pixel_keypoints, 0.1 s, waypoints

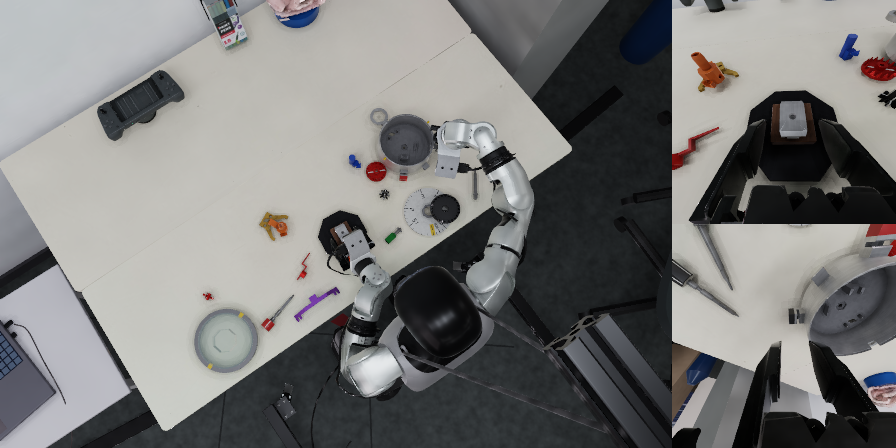R 254 -196 1395, 3 -5 100, -99 -14 2, 27. L 22 30 1438, -41 -63 66, 88 -46 11, 57. Camera 1440, -1 -20 -98

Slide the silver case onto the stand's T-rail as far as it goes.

R604369500607377500584375500 L525574481526505480487530481
